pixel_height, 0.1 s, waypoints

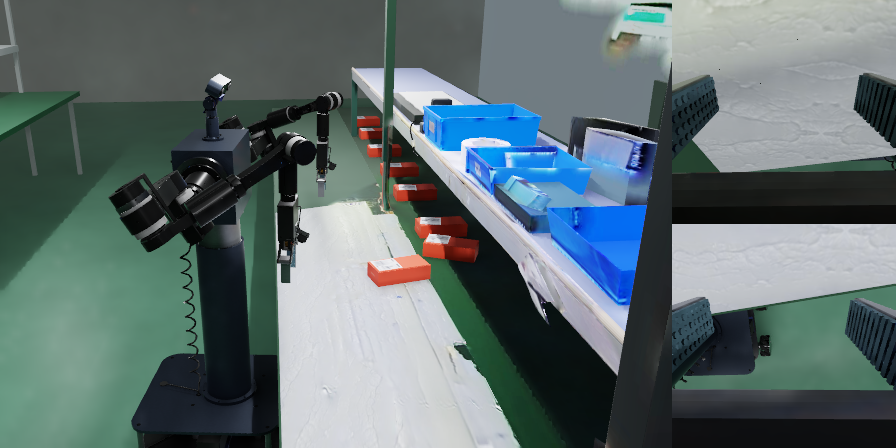R -123 704 1545, -2 100 2, -8 1 -100, 84. L -54 749 2401, -2 100 1, -4 1 -100, 84. Base. Camera 873, 0 34 94, 100 0 0

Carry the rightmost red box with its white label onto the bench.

R289275170500500500500 L322193124500500500500 B527514503
